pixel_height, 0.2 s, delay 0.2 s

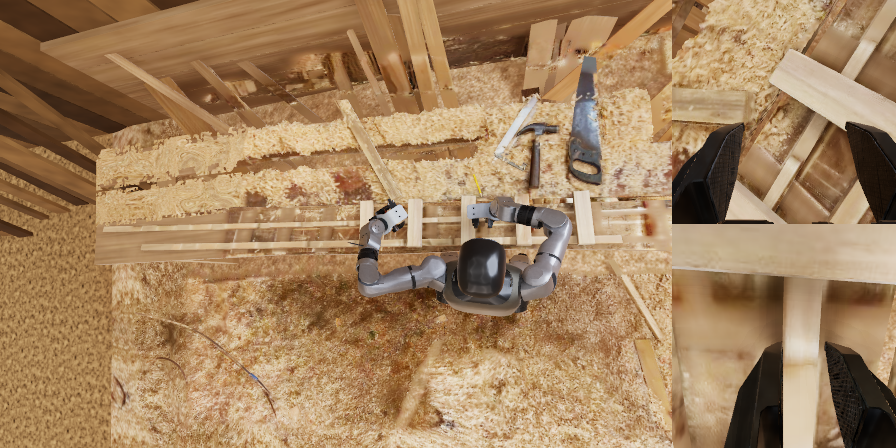R 26 1679 207, -27 96 -8, -2 7 100, 22. L -259 1547 213, 35 84 41, 52 19 -83, 58. Camera 1690, -29 95 12, 95 30 0

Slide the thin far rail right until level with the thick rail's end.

R505217011500499500486 L399214143500500500501
